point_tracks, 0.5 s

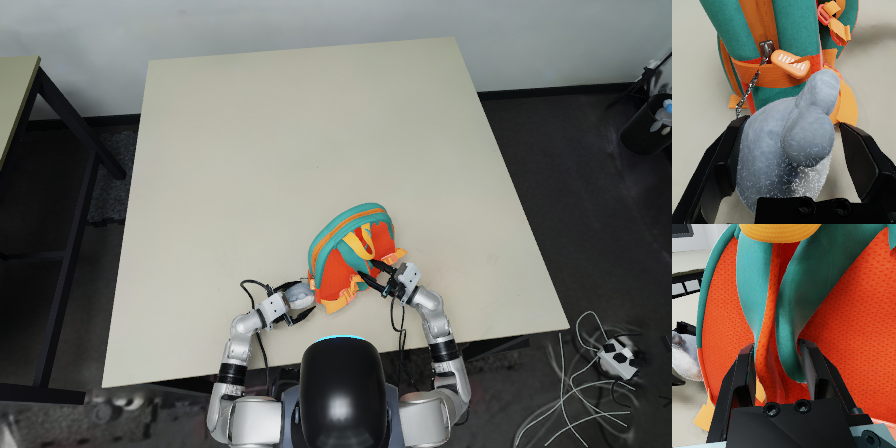R 71 104 911, -84 -48 25, 54 -74 39, 33. L -80 183 964, 81 -35 48, 51 81 -27, 69. Camera 1004, 0 -45 -89
0: (410.2, 293.9, 0.881)
1: (360.0, 276.2, 0.900)
2: (371.3, 258.9, 0.921)
10: (262.1, 317.9, 0.907)
11: (313.2, 311.2, 0.952)
12: (296.1, 281.0, 0.976)

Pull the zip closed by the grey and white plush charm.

0: (410.2, 293.9, 0.881)
1: (363.6, 270.7, 0.907)
2: (367.8, 264.2, 0.915)
10: (262.1, 317.4, 0.905)
11: (314.8, 312.9, 0.949)
12: (294.9, 277.8, 0.976)
